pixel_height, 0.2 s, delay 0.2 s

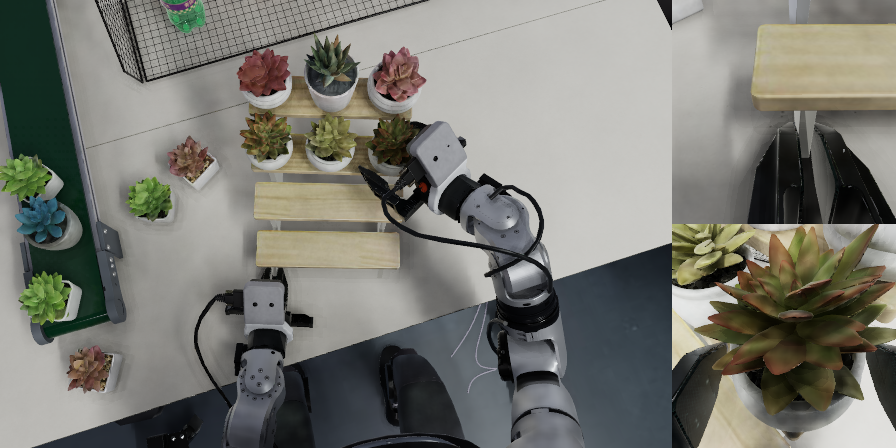R 65 679 255, -67 37 65, 70 2 71, 77. L -86 815 125, 3 43 90, 100 1 -3, 8. Camera 825, 0 97 23, 100 0 0

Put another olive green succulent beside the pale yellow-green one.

R406166146500499499501 L275271010500500500492
